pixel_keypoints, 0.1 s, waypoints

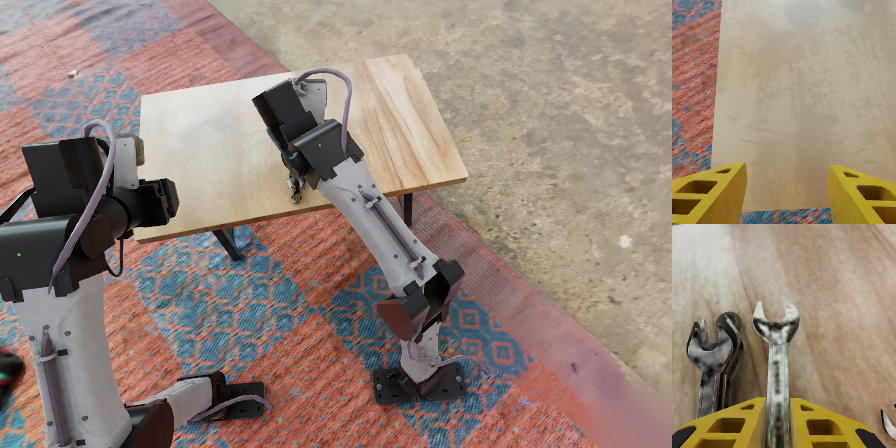R -42 -177 694, 5 -41 91, 100 2 -5, 11. L -301 -49 584, -8 -29 95, 99 -12 5, 40. Camera 876, -2 -46 -89

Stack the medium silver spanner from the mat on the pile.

R469379476470356476479357478 L279485500334452500297459500
